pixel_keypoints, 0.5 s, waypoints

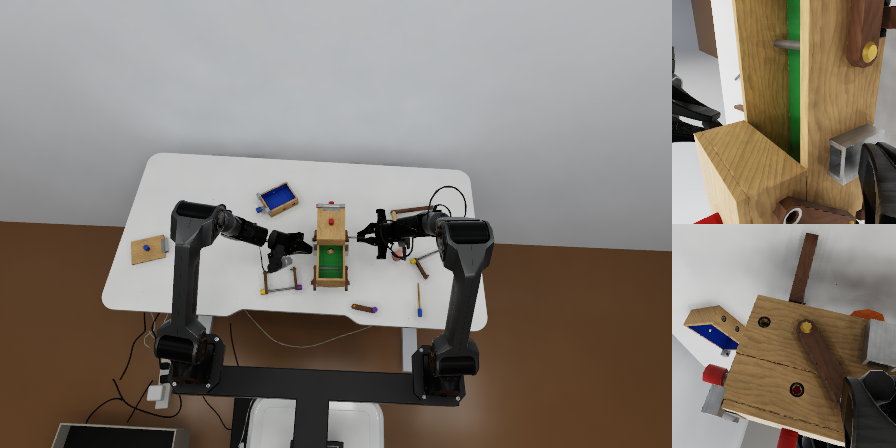R 79 39 1171, -72 14 68, -1 98 -22, 15. L -85 79 1202, 81 28 52, -59 35 72, 0. Camera 1200, 2 -46 -89

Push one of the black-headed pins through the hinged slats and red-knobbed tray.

R555511500522513498522523501 L438524501471540500474537500
